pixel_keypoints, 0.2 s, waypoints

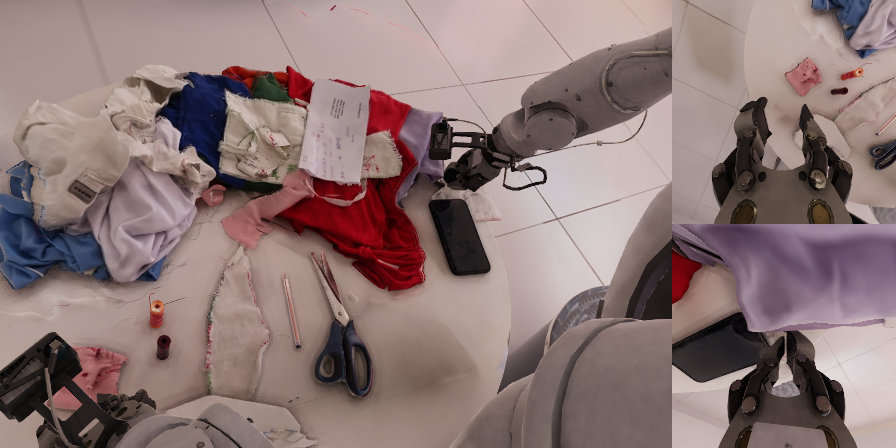R 225 -76 1117, -50 42 76, 17 -81 56, 2. L -257 202 589, -67 6 74, 58 -58 57, 40. Camera 822, 28 -51 -81

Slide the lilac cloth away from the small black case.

R666392496619446494621427499 L298835500276760502223833498
